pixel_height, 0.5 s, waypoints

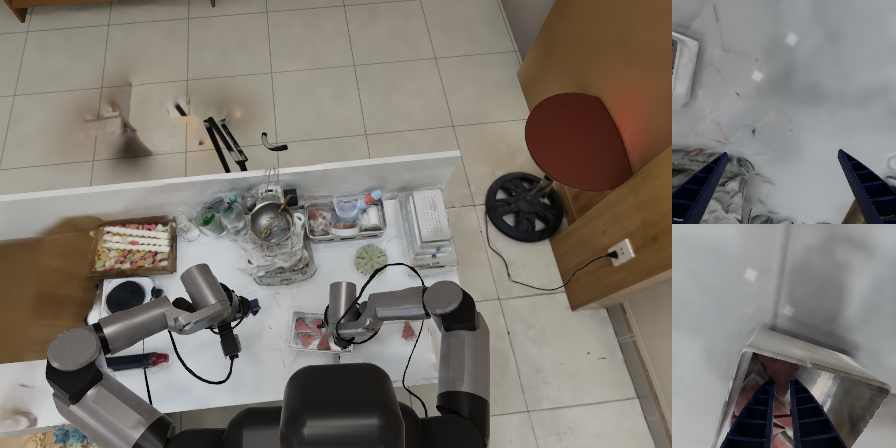R 11 1327 220, 1 100 0, 26 0 -97, 13. L -273 1210 235, 0 100 0, -95 0 -33, 102. Camera 1347, 0 92 39, 100 0 0

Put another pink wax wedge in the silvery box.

R339331021500502500515 L234319137500500500501
